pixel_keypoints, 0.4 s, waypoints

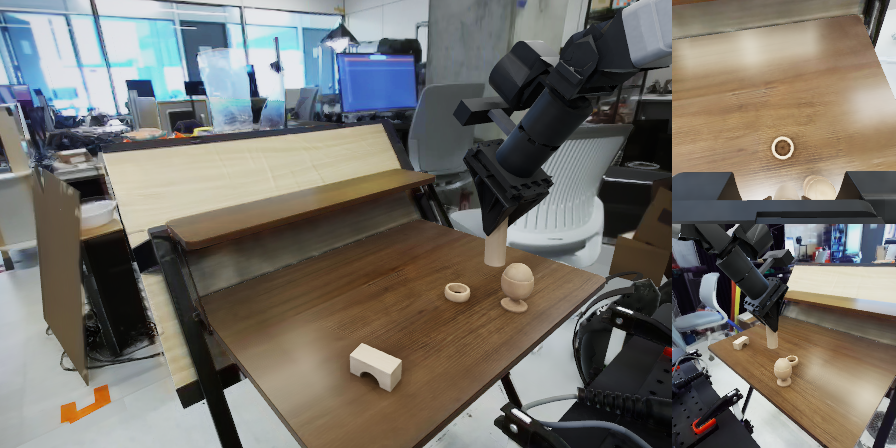R 239 4 556, -24 58 78, 88 -21 42, 26. Camera 363, -4 -93 -36

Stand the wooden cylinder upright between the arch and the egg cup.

R672472428605557430619546433
